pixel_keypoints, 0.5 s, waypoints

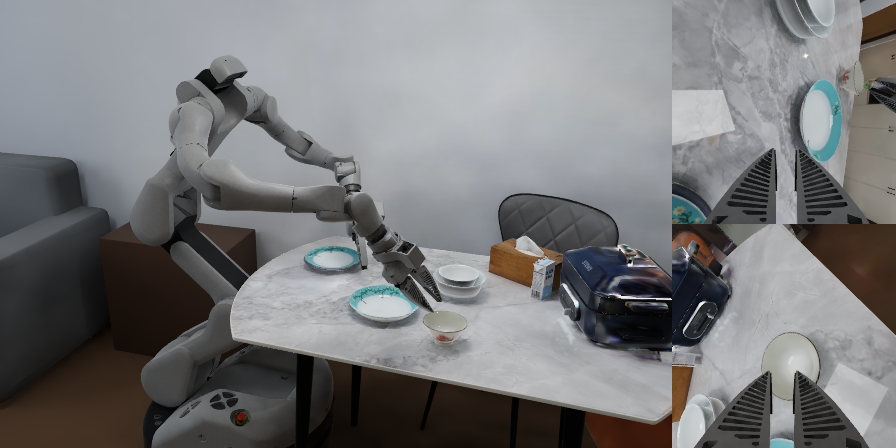R 248 202 1595, 60 73 33, -62 69 -37, 29. L 88 123 1944, 14 89 -43, 3 -43 -90, 25. Camera 851, 0 -94 -34

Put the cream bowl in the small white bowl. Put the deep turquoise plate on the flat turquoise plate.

R564583470598622471585647469 L537514467542563465540573470
